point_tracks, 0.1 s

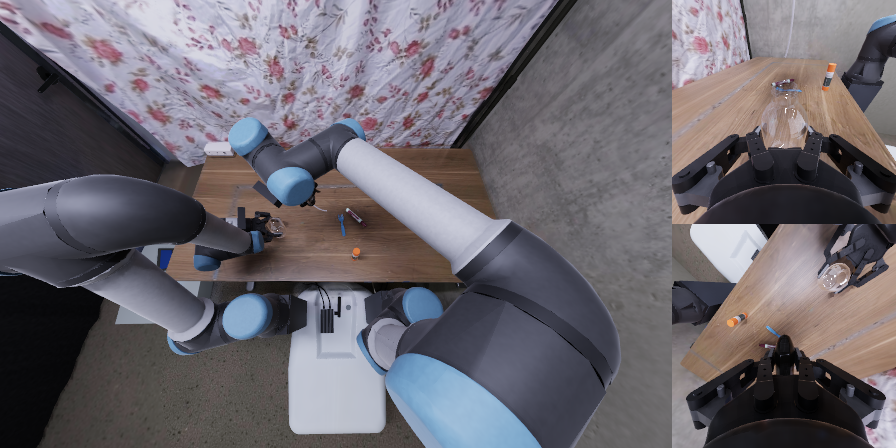R -97 -85 648, 27 30 91, -74 -54 40, 29. L -244 13 833, 88 0 47, 22 89 -40, 56. Camera 835, 0 -41 -91
0: (288.7, 179.4, 0.538)
1: (311.6, 201.7, 0.638)
2: (301.4, 194.4, 0.658)
10: (247.3, 227.3, 0.777)
11: (279.3, 235.3, 0.818)
12: (277.5, 219.2, 0.848)

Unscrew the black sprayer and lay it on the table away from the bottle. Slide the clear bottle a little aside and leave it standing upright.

0: (309.9, 185.3, 0.580)
1: (330.7, 203.5, 0.677)
2: (324.3, 197.9, 0.694)
10: (243.9, 226.9, 0.774)
11: (276.0, 233.5, 0.818)
12: (274.6, 219.9, 0.843)
